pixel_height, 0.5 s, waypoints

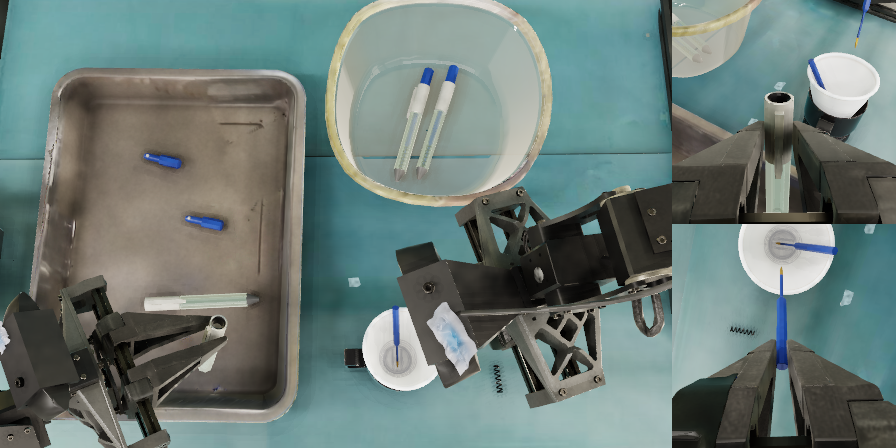R 121 601 82, -23 97 -8, -31 1 95, 5. L -108 634 73, 85 34 40, 46 -11 -88, 14. Camera 812, 0 97 26, 100 0 0

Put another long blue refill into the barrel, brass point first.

R425301239473561493495 L210334178500500500486
